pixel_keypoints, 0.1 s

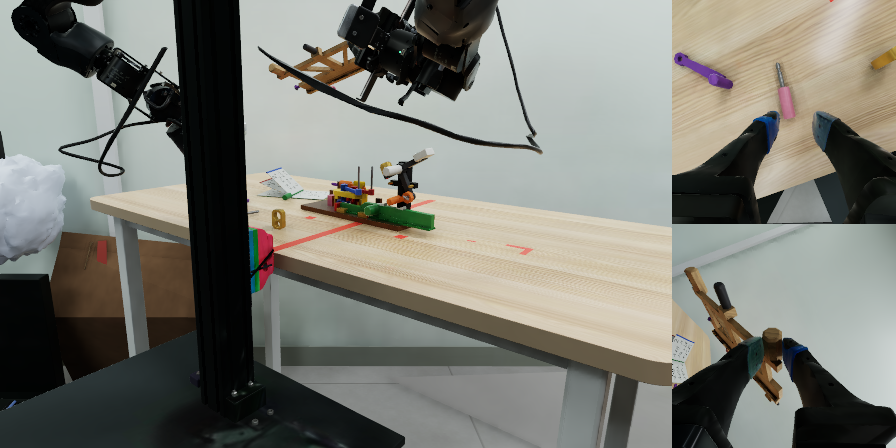R 29 -297 730, -56 -52 65, 45 -84 -29, 15. L -211 -69 928, 45 72 53, 45 33 -83, 30. Camera 230, 0 -97 -25

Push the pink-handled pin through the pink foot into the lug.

R569247500515223497522204503 L360374506397456502389446506
